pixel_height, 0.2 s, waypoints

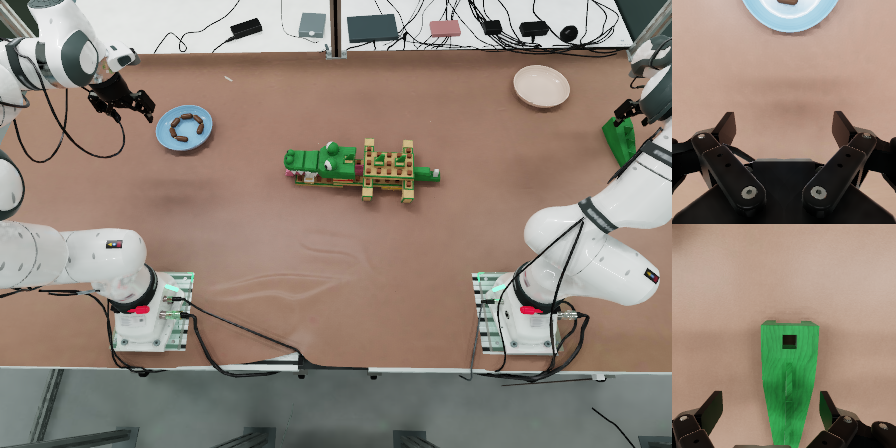R 935 998 807, 0 100 -3, 100 0 1, 88. L -577 821 702, -1 100 0, 100 1 -2, 88. Camera 1087, -2 91 42, 100 2 0

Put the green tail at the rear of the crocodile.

R632127085503501501499 L136121266500500500501
